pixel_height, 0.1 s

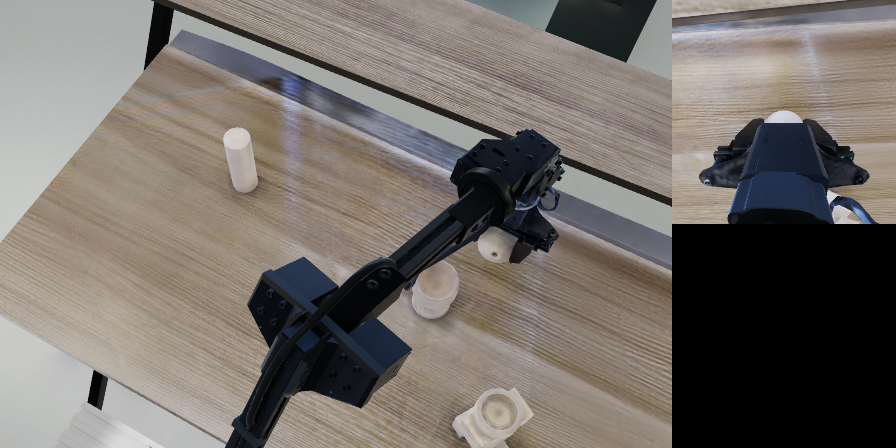R 171 730 380, 1 100 1, 85 0 -52, 41. Camera 810, 0 88 48, 100 0 0

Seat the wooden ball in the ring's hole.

R508250123501503499489
